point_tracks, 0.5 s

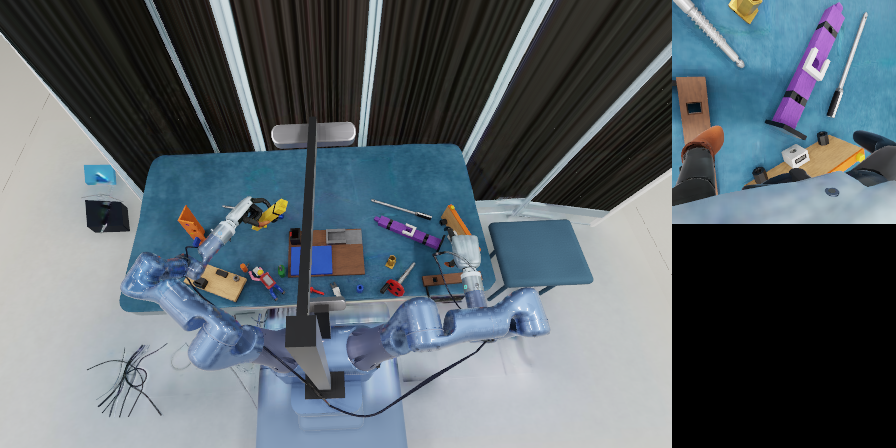R 374 80 1194, -30 1 96, -5 -100 -1, 102, tips -1 74 136, -7 164 134, -13 79 74, -29 85 66, -47 88 59. L -229 -27 1217, 95 22 22, 13 -92 38, 36, tips -1 99 117, 14 133 135, 23 76 91, 36 82 76, 55 87 71. Camera 1265, -1 -48 -88
0: (470.4, 249.9, 1.079)
1: (447.8, 265.8, 1.194)
2: (446.1, 229.6, 1.193)
3: (-0.001, 0.074, 0.136)
4: (-0.007, 0.164, 0.134)
5: (-0.013, 0.079, 0.074)
6: (-0.029, 0.085, 0.066)
7: (-0.047, 0.088, 0.059)
10: (234.0, 208.1, 1.191)
11: (271.0, 208.9, 1.228)
12: (267.8, 223.6, 1.207)
13: (-0.001, 0.099, 0.117)
14: (0.014, 0.133, 0.135)
15: (0.023, 0.076, 0.091)
16: (0.036, 0.082, 0.076)
17: (0.055, 0.087, 0.071)

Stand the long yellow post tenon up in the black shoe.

10: (247.7, 212.9, 1.207)
11: (282.8, 209.7, 1.206)
12: (282.4, 214.9, 1.198)
14: (0.014, 0.132, 0.135)
